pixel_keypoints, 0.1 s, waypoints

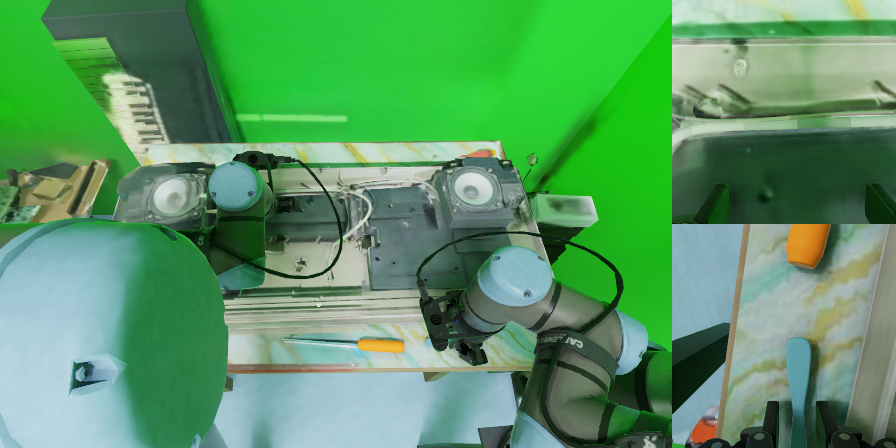R 232 225 706, 0 52 85, -19 -84 51, 28. L -157 -36 839, -1 5 100, 100 -2 1, 88. Camera 745, 0 -52 -85

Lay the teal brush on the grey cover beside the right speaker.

R636642502619684503612653499 L423469500457477500411478500
